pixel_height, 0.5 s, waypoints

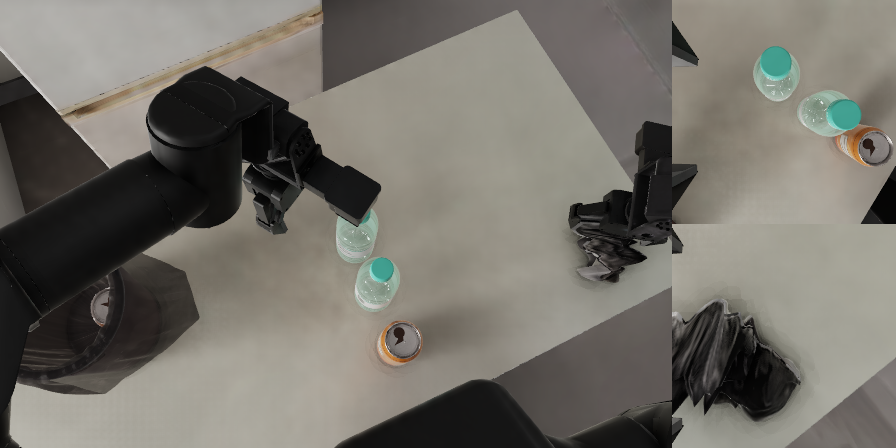R 443 982 263, 0 100 0, 97 0 -24, 106. L -54 774 249, 9 99 -8, -55 -2 -84, 72. Camera 1050, 0 96 27, 100 0 0

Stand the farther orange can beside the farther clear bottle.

R604232067500500500501 L100240305500445498501
